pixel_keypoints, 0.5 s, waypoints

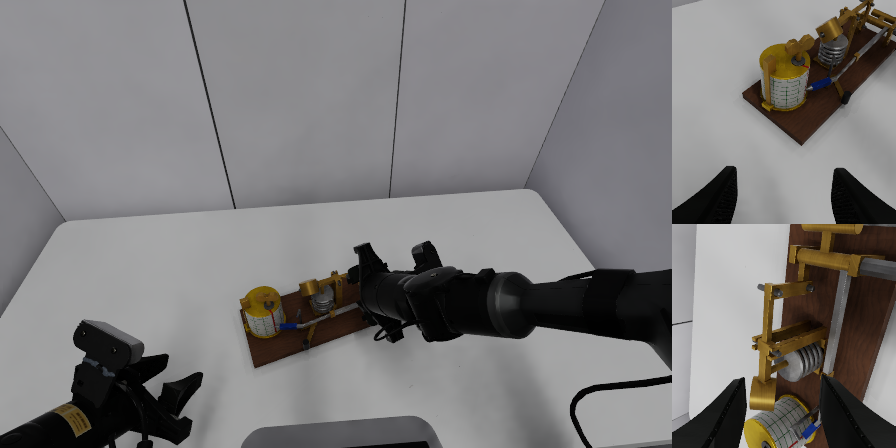R 39 102 619, -33 8 94, 34 94 4, 39. L -207 193 503, 36 -7 93, 90 30 -33, 52. Camera 635, -1 -73 -69

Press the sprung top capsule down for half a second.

R567602482522563484535620485 L254797500364740499320703502
